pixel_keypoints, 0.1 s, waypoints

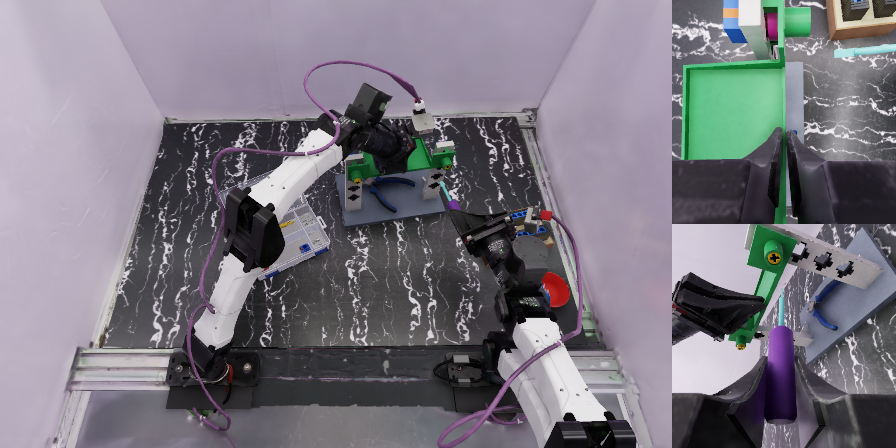R 261 -17 879, -24 -77 60, 42 47 78, 22. L 158 -133 945, 79 18 58, 16 86 -48, 3. Camera 939, -2 -51 -86

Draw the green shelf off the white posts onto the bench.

R648553494626477499628484480 L529392498569417500568409496
